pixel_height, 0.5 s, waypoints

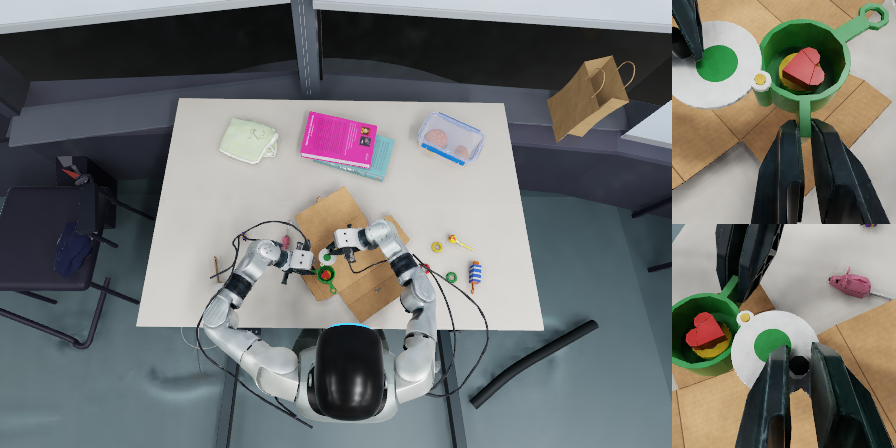R -5 981 263, -82 54 -17, -21 0 98, 10. L -58 1002 209, 70 70 -16, -19 -3 -98, 6. Camera 1079, 1 94 33, 100 -1 0

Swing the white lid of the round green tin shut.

R336258098499524501494 L312271077500500500494
